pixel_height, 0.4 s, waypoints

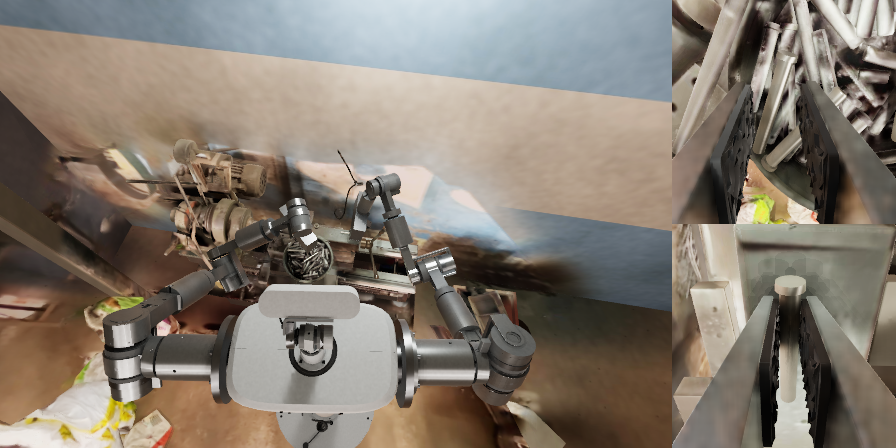R 78 1200 676, -16 99 4, -16 1 -99, 7. L -126 1149 611, -6 99 15, 60 15 -78, 18. Camera 1414, 1 86 51, 100 -1 0

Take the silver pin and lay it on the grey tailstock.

R352233209500500500493 L300241264502513503498
